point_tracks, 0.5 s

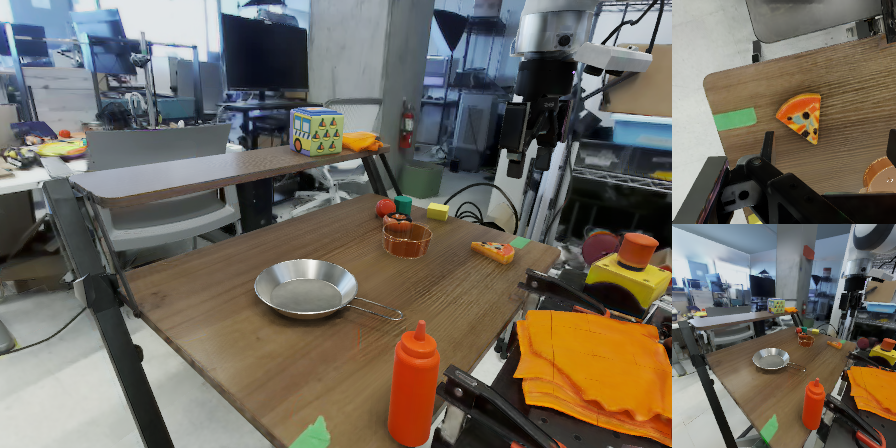R 299 -79 595, 0 94 33, -79 21 -57, 81. Camera 293, 6 -92 -38
0: (542.6, 91.1, 0.555)
1: (544.4, 168.9, 0.624)
2: (511.4, 177.3, 0.566)

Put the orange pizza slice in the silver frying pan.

0: (530.0, 129.0, 0.597)
1: (529.8, 198.0, 0.669)
2: (496.2, 207.1, 0.612)
